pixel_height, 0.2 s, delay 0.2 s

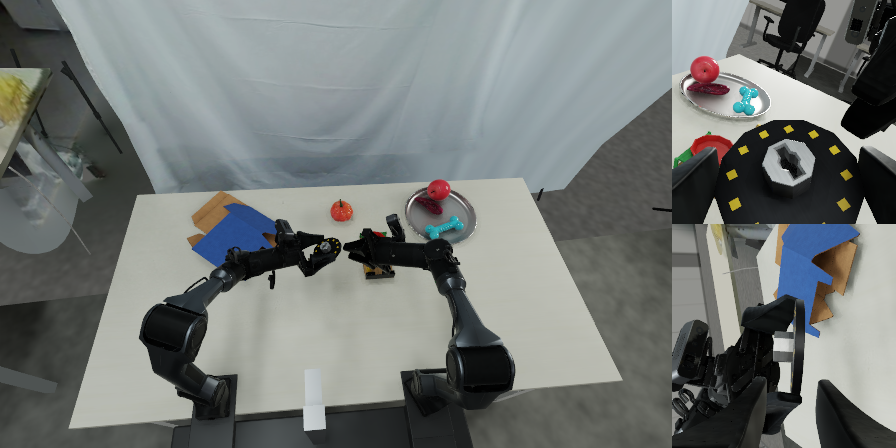R 63 784 444, -84 45 30, 41 89 -18, 28. L -8 815 469, 94 15 32, 35 -35 -87, 80. Camera 1054, 2 83 56, 100 -3 0

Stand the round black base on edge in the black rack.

R343251252500500499499 L325248240500500500489
